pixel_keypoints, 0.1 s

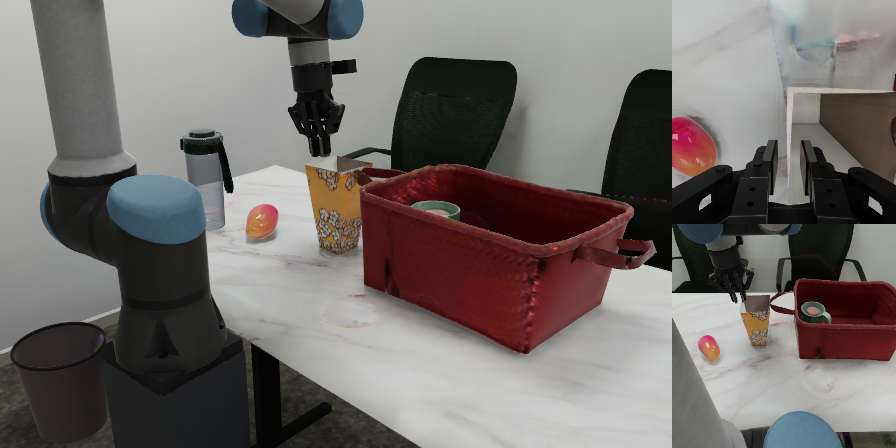R -31 -149 1190, 10 96 26, 74 10 -66, 18. Camera 470, 0 -94 -35

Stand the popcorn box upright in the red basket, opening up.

R478312506478406506492406506
